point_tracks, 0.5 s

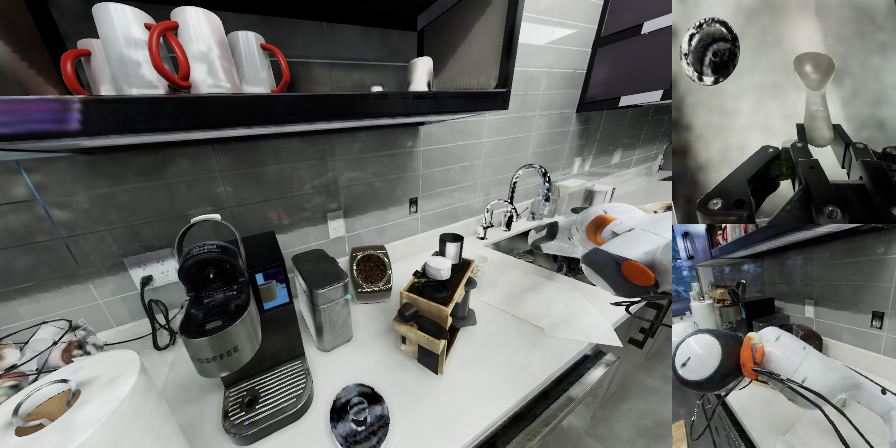R 976 208 899, 38 74 55, 15 54 -83, 27. Camera 550, -11 -94 -34
0: (570.2, 254.0, 0.833)
1: (557.9, 268.5, 0.919)
2: (569.6, 276.6, 0.880)

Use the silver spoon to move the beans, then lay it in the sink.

0: (567.8, 260.9, 0.858)
1: (560.1, 276.2, 0.933)
2: (564.8, 279.6, 0.917)
